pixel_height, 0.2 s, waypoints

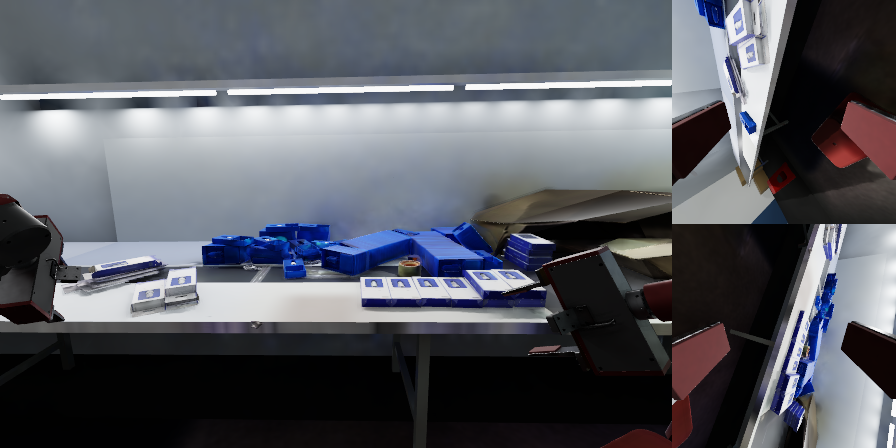R 311 257 491, -50 50 71, -30 -87 41, 92. L -535 232 578, -31 68 67, 27 74 -62, 92. Base. Camera 432, 0 18 98, 100 1 0

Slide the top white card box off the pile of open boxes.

R526321175500500500499 L058293200500500500500 B510500500
